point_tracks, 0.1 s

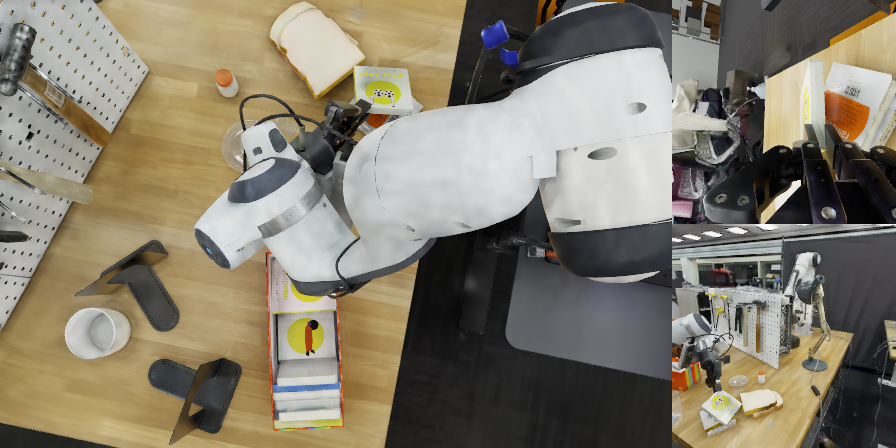R 40 -176 1000, 59 -61 53, -8 61 79, 12. Camera 1063, 0 -13 -99
0: (314.9, 153.7, 0.936)
1: (362.4, 104.0, 0.987)
2: (360.1, 119.5, 1.012)

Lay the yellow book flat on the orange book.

0: (316.3, 155.5, 0.939)
1: (365.6, 111.2, 0.995)
2: (364.0, 120.7, 1.011)
